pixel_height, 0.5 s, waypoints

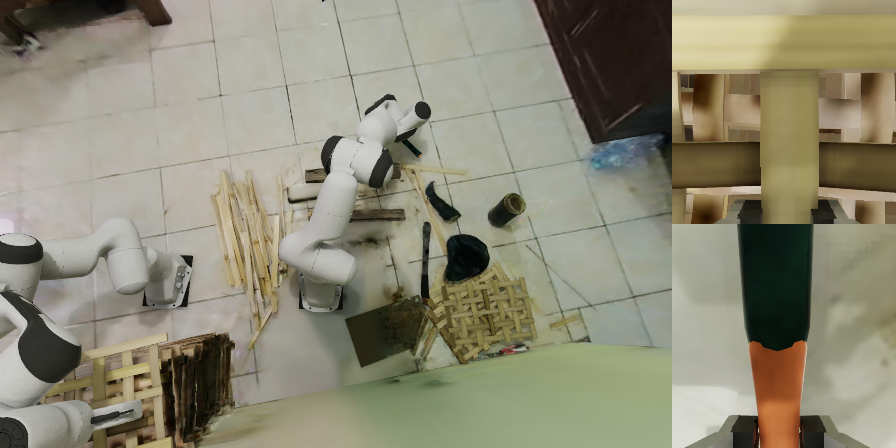R 260 1494 810, -19 96 21, -76 0 -65, 20. L -490 872 -187, -8 99 -10, -97 -10 -23, 21. Camera 1538, 0 97 26, 100 0 0

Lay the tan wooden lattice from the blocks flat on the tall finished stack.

R394132019502499502480 L102425653497501502479
